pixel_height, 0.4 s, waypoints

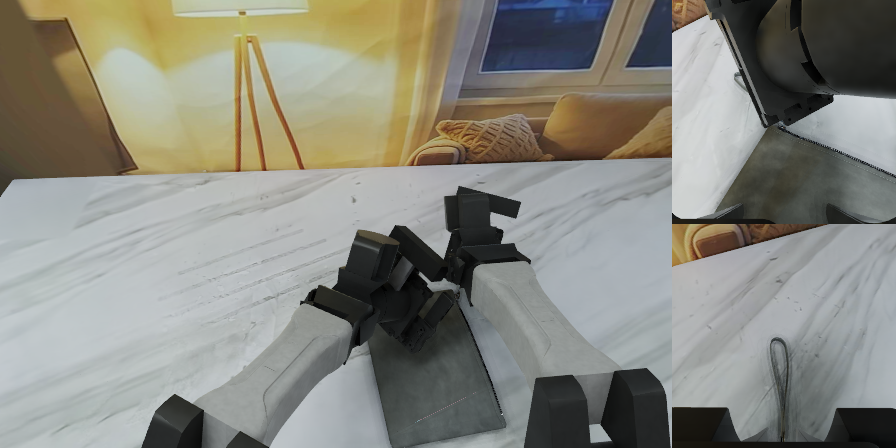R 211 641 522, 29 64 71, 92 2 -39, 24. L 114 643 436, 67 56 48, 57 1 -82, 74. Camera 696, -1 70 71, 100 2 0

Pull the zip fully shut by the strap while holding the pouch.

R464278035501505495499 L419317050494491503501
